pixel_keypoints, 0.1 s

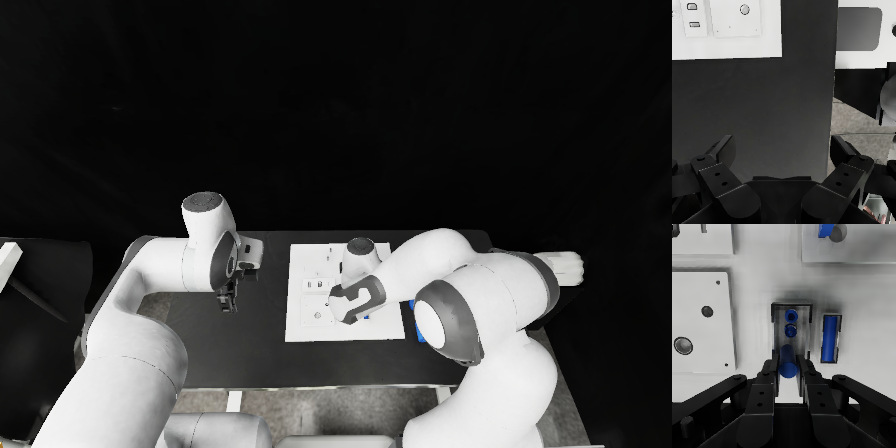R 56 277 1123, -2 68 74, 100 -2 4, 15. L -251 175 878, -3 66 75, 1 75 -66, 85. Camera 1093, 2 -65 -76

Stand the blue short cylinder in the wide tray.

R519598503515628505521627504
